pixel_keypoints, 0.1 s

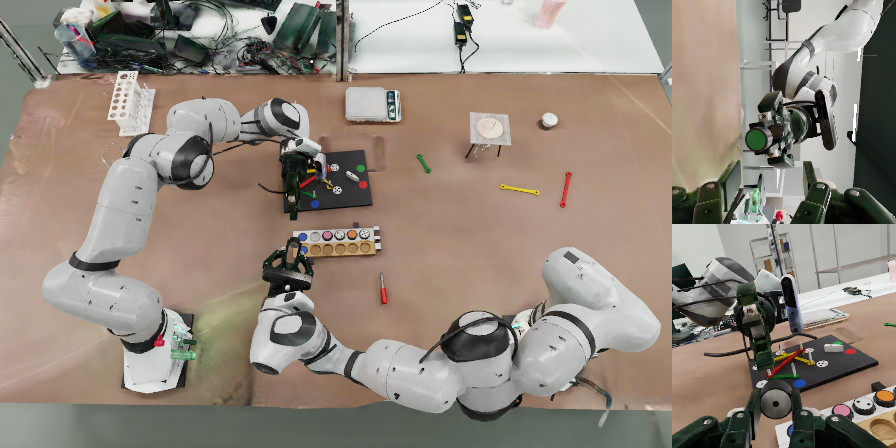R -116 62 1252, 13 -77 62, 97 23 9, 29. L -122 -31 1273, 0 90 -43, 1 -43 -90, 55. Camera 1286, 0 -45 -89

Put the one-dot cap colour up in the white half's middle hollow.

R456590496455529485463528483 L458430498457472493459493498
